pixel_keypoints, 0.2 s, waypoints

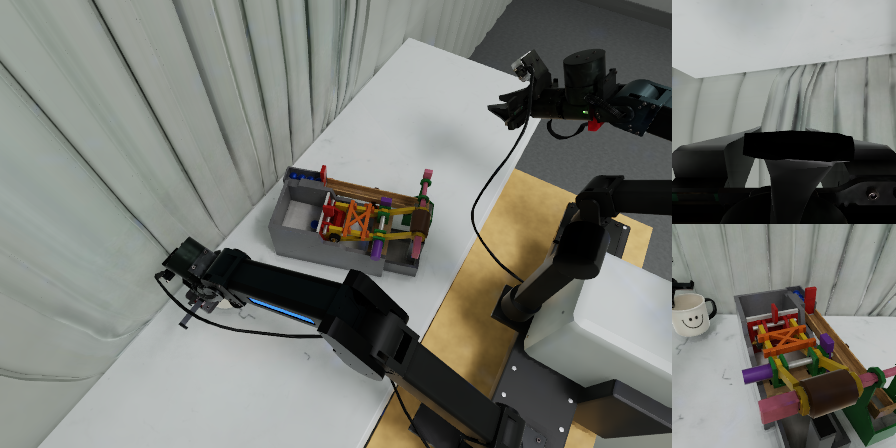R 350 -258 848, -59 -24 77, -73 58 -37, 44. L -271 143 826, -43 26 86, -50 73 -47, 6. Camera 874, -1 -52 -86

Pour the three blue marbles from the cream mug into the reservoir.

R718322500669312499654331501 L382592504370608505376597502
